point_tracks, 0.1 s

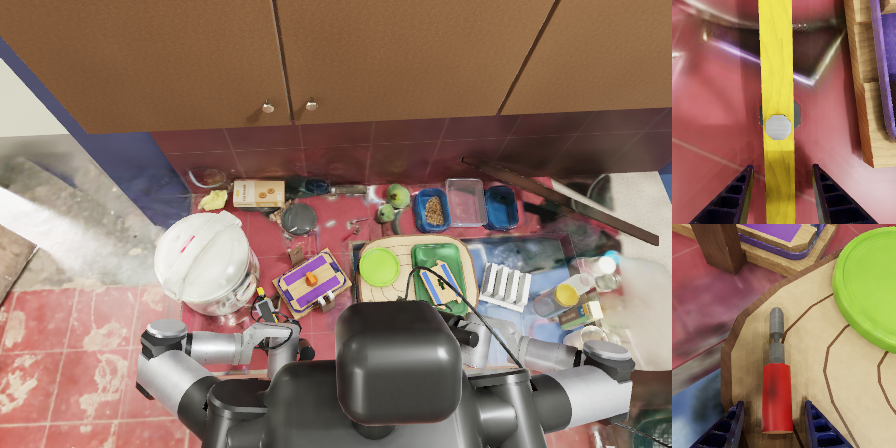R 165 259 1231, -63 -7 78, 51 -79 34, 40. L -170 311 1266, -19 2 98, 89 -41 18, 39. Camera 1307, -1 -41 -91
0: (426.1, 324.3, 1.138)
1: (388.3, 323.0, 1.221)
2: (397.9, 305.1, 1.242)
10: (281.2, 338.8, 1.148)
11: (287.7, 324.5, 1.272)
12: (269.4, 333.7, 1.261)

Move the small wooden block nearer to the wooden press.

0: (434.0, 322.1, 1.100)
1: (394.4, 321.4, 1.184)
2: (405.0, 302.0, 1.205)
10: (281.0, 337.2, 1.110)
11: (288.4, 323.1, 1.234)
12: (269.3, 332.6, 1.223)
